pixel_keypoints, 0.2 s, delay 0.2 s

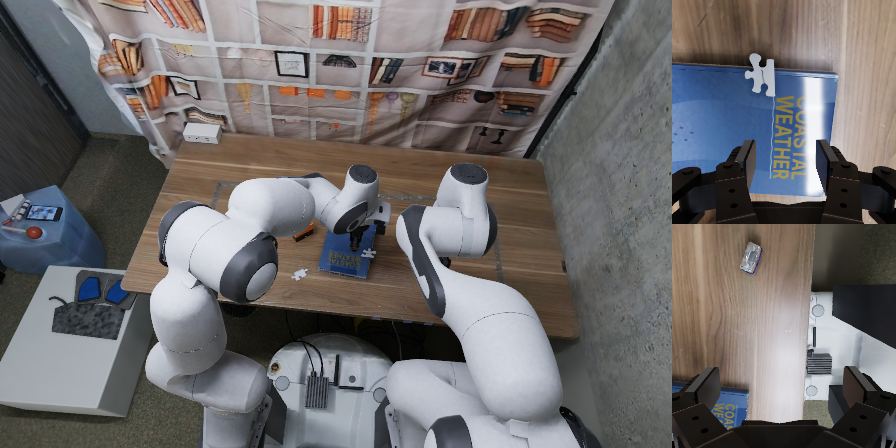R 255 87 1029, 1 56 83, -6 83 -56, 85. L 61 52 1242, -1 53 85, -15 84 -53, 42. Camera 1219, 1 -54 -84

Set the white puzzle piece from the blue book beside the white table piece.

L536505571532544567534524562
